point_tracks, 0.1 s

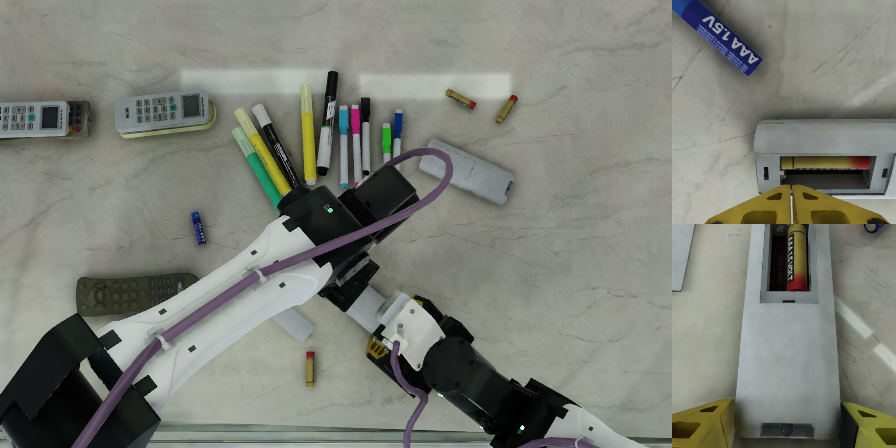R 69 128 823, -56 -34 75, 64 -75 14, 44. L -9 57 808, -1 19 98, 77 63 -11, 0. Camera 847, -1 -20 -98
0: (457.6, 375.4, 0.733)
1: (374.4, 346.2, 0.819)
2: (406.6, 306.6, 0.827)
10: (328.0, 257.3, 0.690)
11: (334.6, 275.7, 0.807)
12: (322.1, 265.4, 0.809)

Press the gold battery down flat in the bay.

0: (457.5, 375.4, 0.733)
1: (376.9, 343.1, 0.820)
2: (403.9, 309.8, 0.827)
10: (327.3, 256.4, 0.675)
11: (335.7, 277.0, 0.791)
12: (323.1, 266.5, 0.794)
